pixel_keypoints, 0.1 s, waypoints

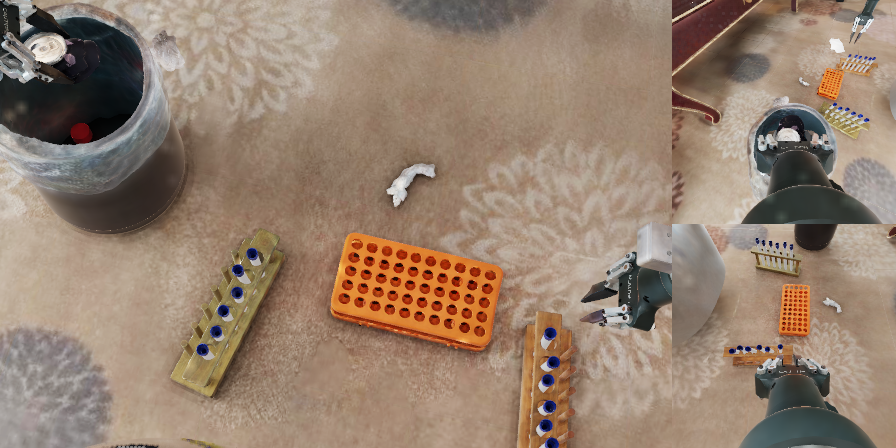R 322 110 1072, -34 30 89, 17 -91 38, 26. L -342 -210 1055, 51 22 83, 19 91 -36, 68. Camera 1212, 0 -38 -92

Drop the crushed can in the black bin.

R812596500748650501750605499 L145188502225271509222224496
